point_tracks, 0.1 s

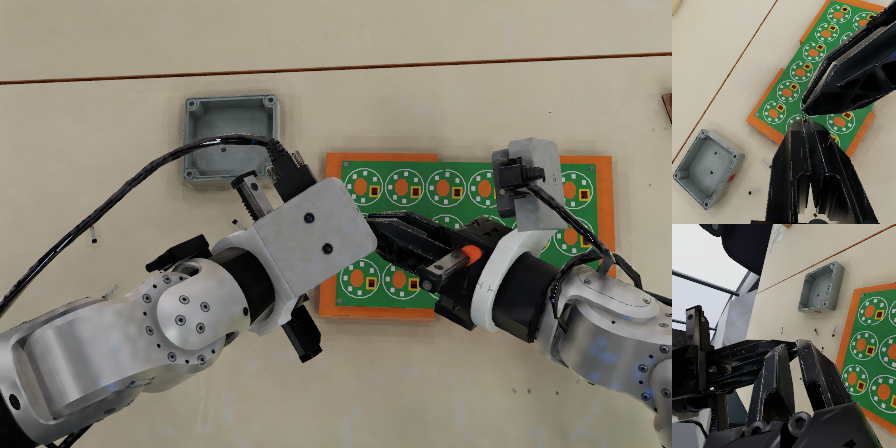R 29 1 591, -79 -39 48, 60 -29 74, 8. L 6 6 600, 60 -30 74, 51 86 -6, 2. Camera 690, -8 -26 -96
0: (536.3, 301.2, 0.533)
1: (366.4, 232.2, 0.581)
2: (389.9, 219.9, 0.602)
10: (225.0, 295.5, 0.511)
11: (352.9, 245.5, 0.599)
12: (336.7, 218.6, 0.601)

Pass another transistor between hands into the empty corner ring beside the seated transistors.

0: (531.0, 297.7, 0.537)
1: (362.8, 229.3, 0.585)
2: (387.2, 216.8, 0.606)
10: (224.9, 295.5, 0.511)
11: (352.2, 244.5, 0.599)
12: (337.4, 219.8, 0.601)
